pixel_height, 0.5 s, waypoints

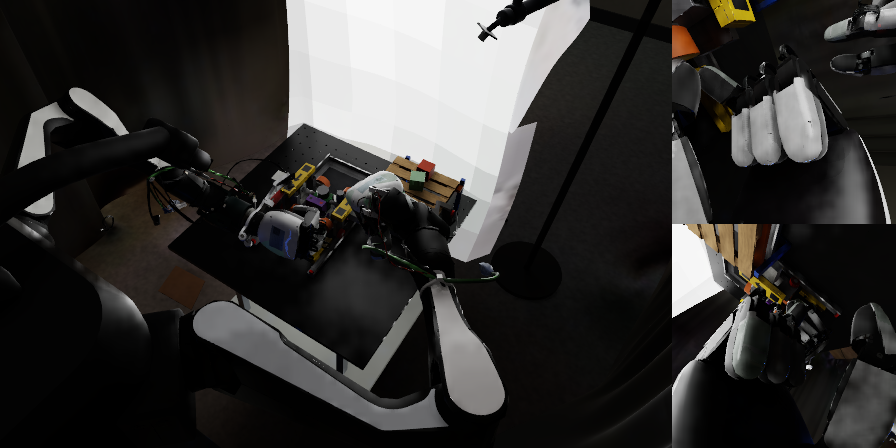R 69 766 605, -33 94 -9, 27 0 -96, 50, tips 35 108 72, 37 34 78, 23 74 6, 39 72 -7, 54 70 -19. L -34 868 705, 50 84 22, 65 -20 -73, 0, tips 36 -86 69, 35 -60 71, 19 -74 13, 34 -73 -1, 49 -73 -14. Camera 899, 0 77 64, 100 0 0

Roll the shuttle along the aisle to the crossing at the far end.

R374239133500500500506t500499500i500501500 L325227032500500499500t500500500l500500500
